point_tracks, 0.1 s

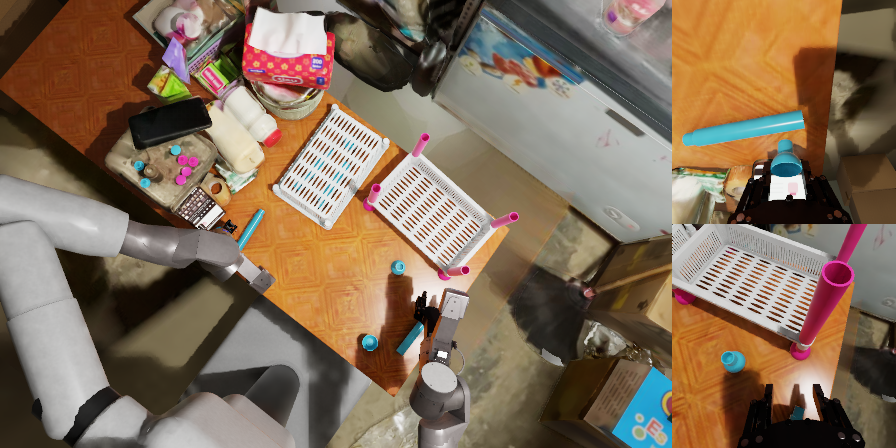R 225 173 1059, 19 -50 85, 96 29 -4, 46. L -278 24 1118, -25 -10 96, -68 72 -10, 35. Camera 1150, 0 -14 -99
0: (435.2, 337.9, 0.958)
1: (421.5, 296.3, 1.061)
2: (449.6, 304.9, 1.058)
10: (220.0, 240.7, 1.002)
11: (211.3, 242.3, 1.115)
12: (227.6, 225.5, 1.120)

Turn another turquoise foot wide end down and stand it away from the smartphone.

0: (435.8, 338.3, 0.958)
1: (421.8, 296.6, 1.061)
2: (450.3, 305.2, 1.058)
10: (220.3, 240.4, 0.998)
11: (212.7, 240.9, 1.111)
12: (227.0, 226.2, 1.116)
